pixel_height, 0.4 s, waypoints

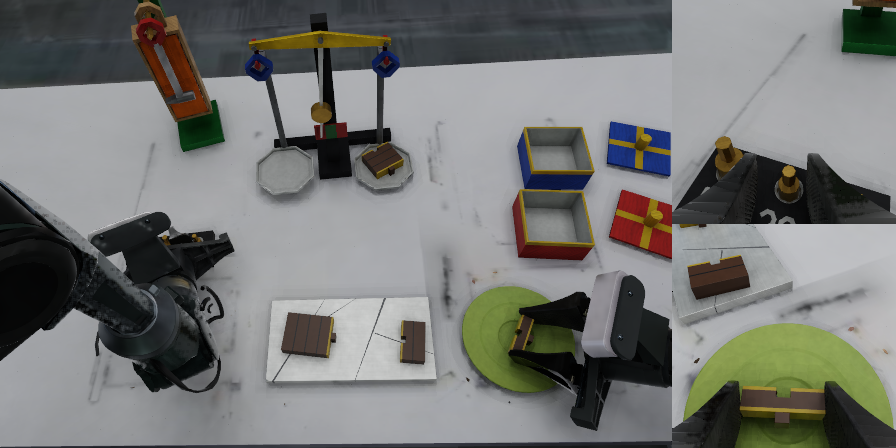R 183 536 171, -74 58 35, 44 1 90, 45. L -265 530 308, -39 45 80, 90 1 43, 27. Camera 569, -6 85 52, 100 7 0

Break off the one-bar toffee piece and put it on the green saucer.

R530336027501500500490 L163238038501501499487
